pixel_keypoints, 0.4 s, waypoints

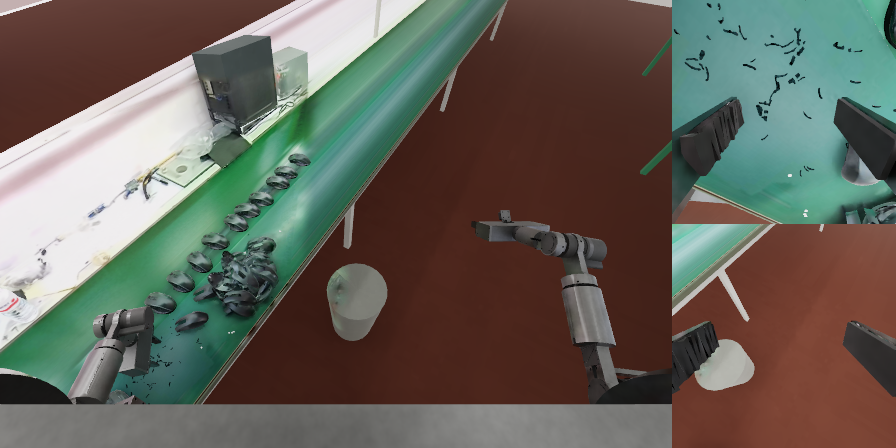R 500 1 1038, -1 -15 99, 100 0 1, 96. L -592 424 1050, -3 56 83, -22 -81 54, 67. Base. Camera 1153, 1 -61 -79

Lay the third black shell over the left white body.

R673510500636501500669501500 L335628565346624560349664562 B500500499
